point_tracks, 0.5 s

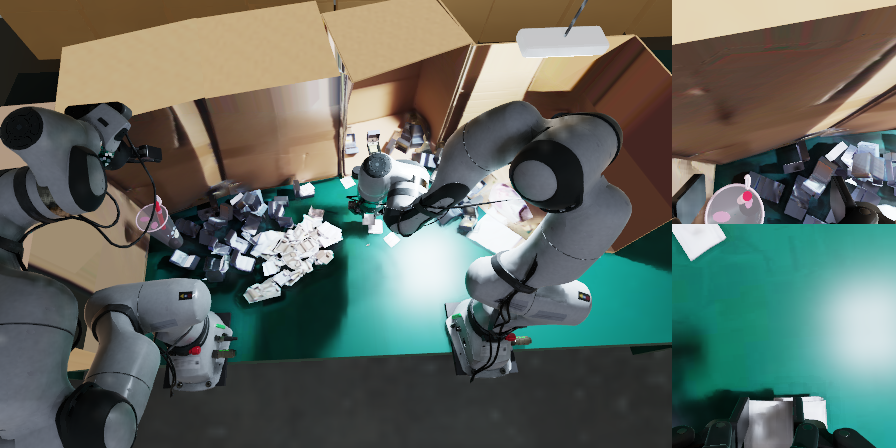R 108 -29 1241, 3 31 95, 100 4 -4, 35. L -479 -155 932, 1 -3 100, 100 -9 -1, 89. Camera 1156, -1 -44 -90
0: (371.3, 201.5, 1.127)
1: (360.6, 214.7, 1.242)
2: (377.5, 215.4, 1.239)
10: (111.2, 152.9, 0.812)
11: (162.7, 158.6, 0.931)
12: (118.6, 162.5, 0.933)

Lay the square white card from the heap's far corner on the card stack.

0: (379.3, 205.1, 1.123)
1: (369.5, 218.2, 1.238)
2: (382.2, 218.2, 1.237)
10: (111.2, 152.9, 0.812)
11: (162.7, 158.6, 0.931)
12: (118.5, 162.5, 0.933)
